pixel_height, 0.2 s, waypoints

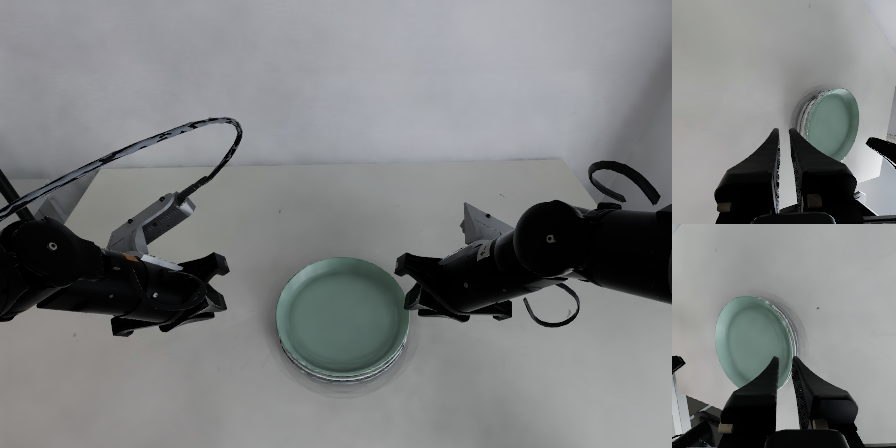R 97 424 280, -43 86 29, 87 47 -12, 18. L -160 414 273, 36 85 39, 84 -47 25, 15. Camera 507, -1 71 71, 100 2 0

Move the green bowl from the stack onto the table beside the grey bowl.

R413301089501498501499 L206309091498498500499
